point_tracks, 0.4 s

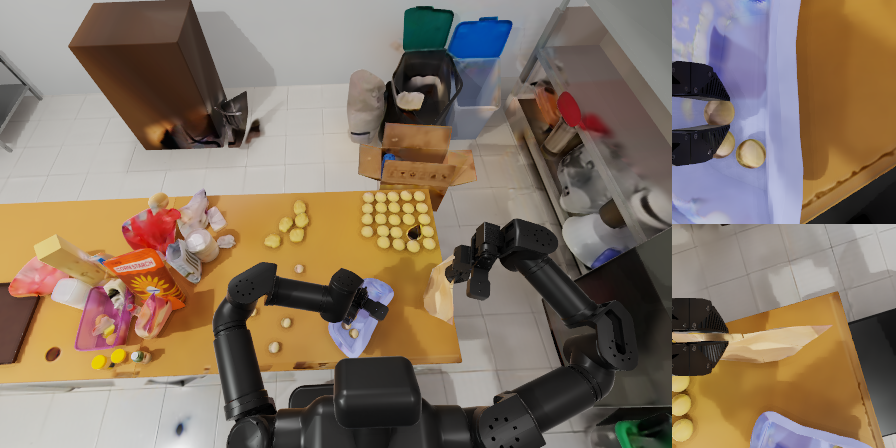R 370 169 1030, 2 49 87, -97 -20 13, 9. L 57 330 1189, 2 49 87, -53 75 -41, 27. Camera 1228, -2 -49 -87
0: (466.2, 263.3, 0.926)
1: (458.3, 278.8, 1.029)
2: (449.0, 276.8, 1.032)
10: (352.5, 306.3, 1.084)
11: (348.3, 320.7, 1.180)
12: (354.9, 309.6, 1.199)

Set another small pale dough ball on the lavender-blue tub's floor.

0: (466.2, 263.3, 0.925)
1: (456.9, 278.5, 1.029)
2: (450.4, 277.1, 1.032)
10: (348.3, 311.4, 1.072)
11: (344.8, 325.0, 1.168)
12: (350.9, 314.9, 1.185)
